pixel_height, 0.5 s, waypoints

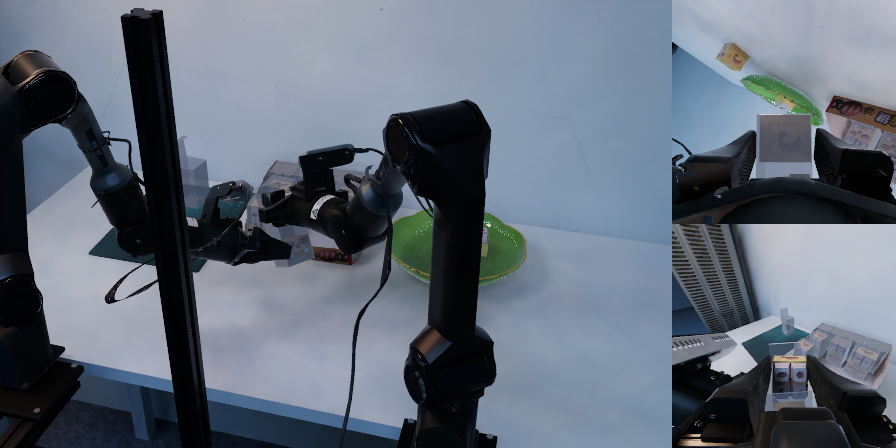R -86 615 1100, -54 24 81, 84 8 54, 42. L -94 687 1052, 86 39 32, -49 49 72, 46. Camera 803, 0 52 86, 100 0 0

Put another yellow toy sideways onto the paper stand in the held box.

R284208168498500497490 L277249120501500499490
